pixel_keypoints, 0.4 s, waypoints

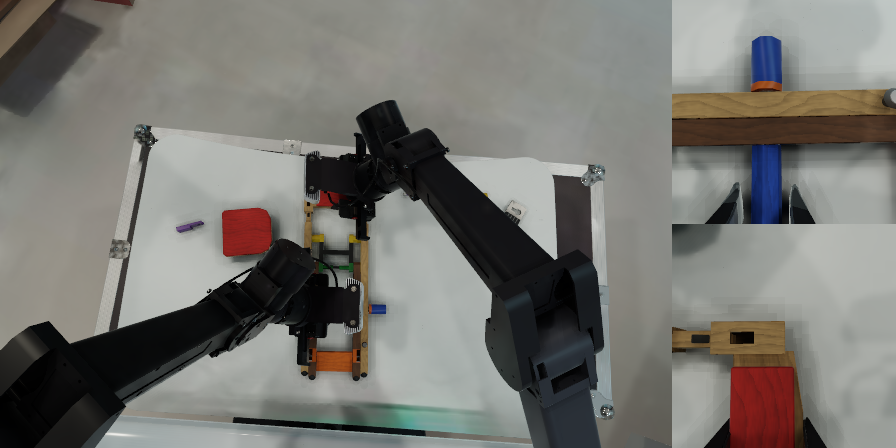R 3 -45 772, -50 19 85, 1 -97 23, 32. L -4 135 732, 57 19 80, -2 97 -22, 23. Camera 759, 0 -22 -98

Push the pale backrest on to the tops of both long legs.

R542436499501472504502455494 L449618500497642501498607499
